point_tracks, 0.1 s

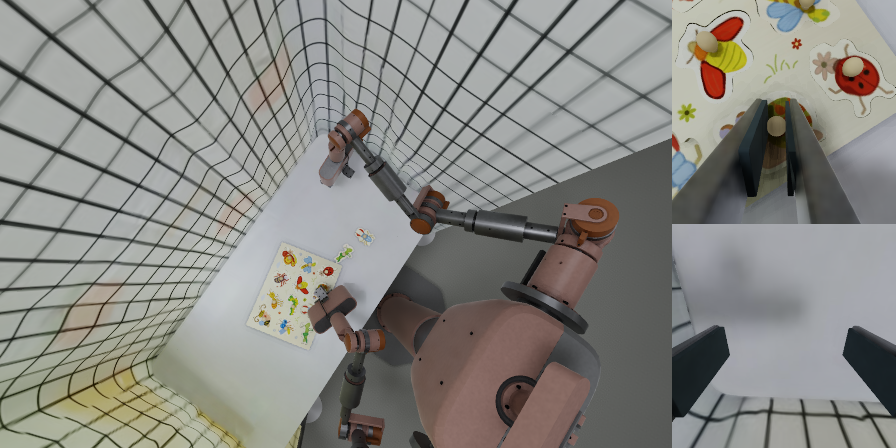R 4 -171 1157, 1 12 99, -53 84 -10, 78. L -50 221 1169, -30 -28 91, 79 -61 7, 10. Camera 1213, 0 -13 -99
0: (337.0, 161.0, 1.038)
1: (344.9, 159.7, 1.162)
2: (329.3, 184.4, 1.152)
10: (331.6, 308.9, 1.060)
11: (324.7, 287.8, 1.170)
12: (317.4, 293.5, 1.168)

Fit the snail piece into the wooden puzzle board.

0: (336.3, 159.1, 1.036)
1: (344.3, 158.1, 1.160)
2: (328.6, 182.8, 1.150)
10: (331.5, 308.8, 1.061)
11: (323.4, 288.7, 1.171)
12: (318.6, 292.4, 1.169)
